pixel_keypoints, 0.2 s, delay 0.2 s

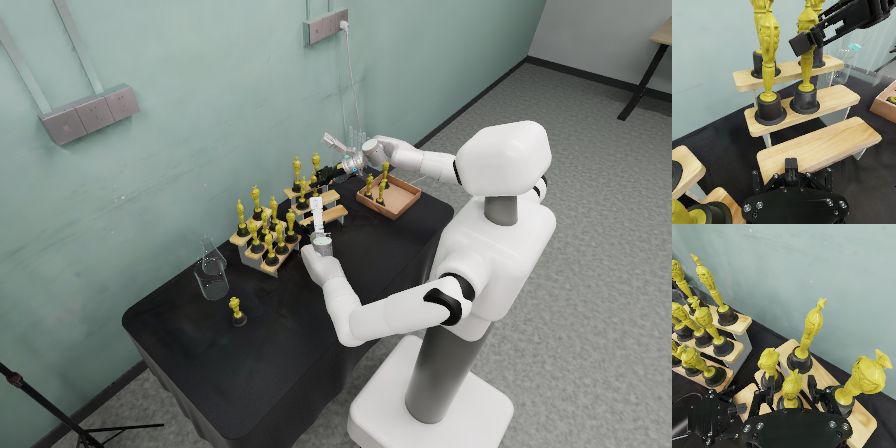R -82 -162 1491, -86 33 39, 6 -69 73, 44. L -89 -2 1510, -19 -37 91, 98 -13 15, 0. Camera 1115, 0 -72 -69

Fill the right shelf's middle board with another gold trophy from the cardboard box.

R508417500480445497481427503 L481519501479500501474501501
